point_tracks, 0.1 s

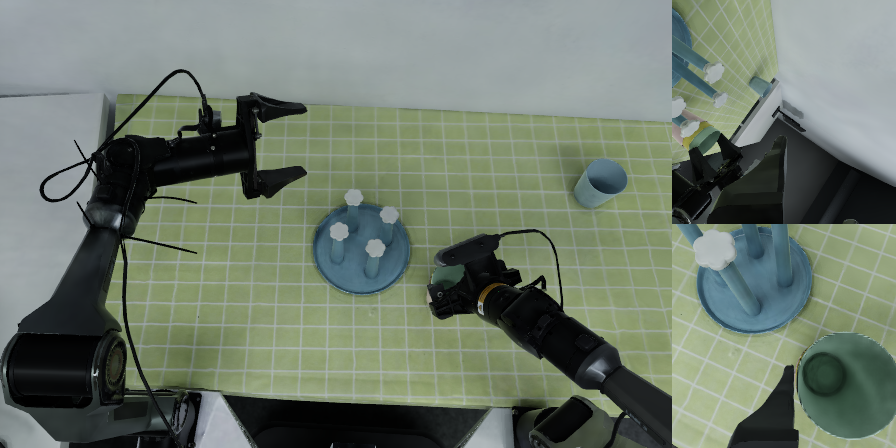R 195 93 848, -19 -9 98, 92 -35 15, 75. L -57 -118 739, 89 -23 40, 3 -84 -55, 90. Camera 945, 0 -38 -92
0: (492.1, 298.3, 0.731)
1: (430.1, 292.5, 0.841)
2: (482.4, 270.9, 0.855)
10: (211.5, 155.2, 0.691)
11: (294.8, 102.7, 0.709)
12: (295.7, 174.7, 0.769)

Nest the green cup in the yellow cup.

0: (490.2, 297.5, 0.736)
1: (432.0, 291.1, 0.847)
2: (477.0, 272.3, 0.860)
10: (211.6, 155.3, 0.691)
11: (295.0, 102.5, 0.709)
12: (295.8, 174.8, 0.769)
